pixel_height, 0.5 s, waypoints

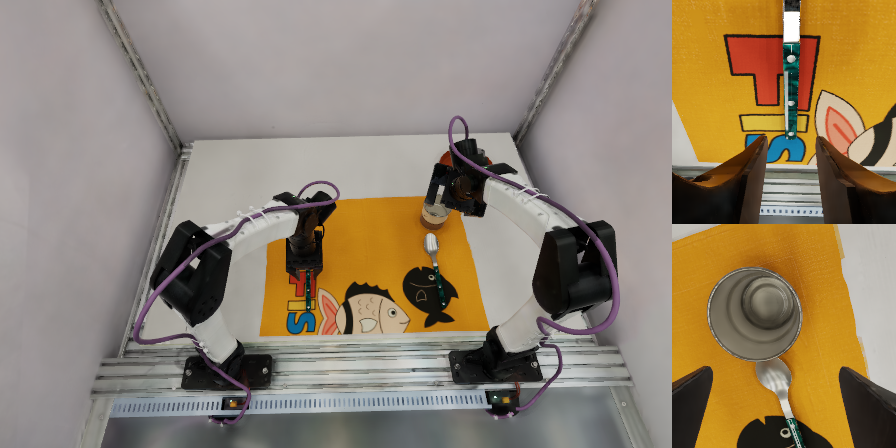R 283 784 571, 8 84 54, 96 9 -27, 90. L -86 842 405, -1 100 10, 100 1 4, 35. Camera 916, -1 83 55, 100 1 0

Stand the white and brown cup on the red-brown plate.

R441214108506487488501 L306274074500500500501
